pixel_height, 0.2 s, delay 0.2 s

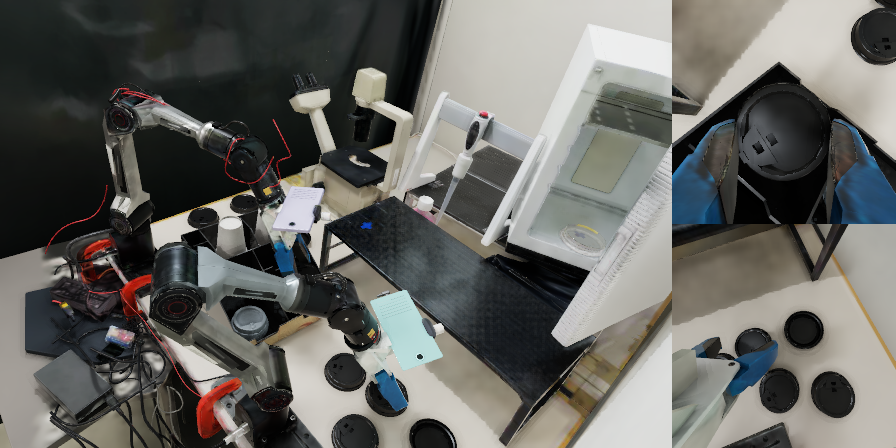R 208 789 547, 54 83 16, 29 0 -96, 95. L 4 735 779, 45 89 -9, -20 0 -98, 77. Camera 847, 7 60 80, 99 -12 0

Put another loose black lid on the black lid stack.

R391383051499500503501 L299274109500500501495
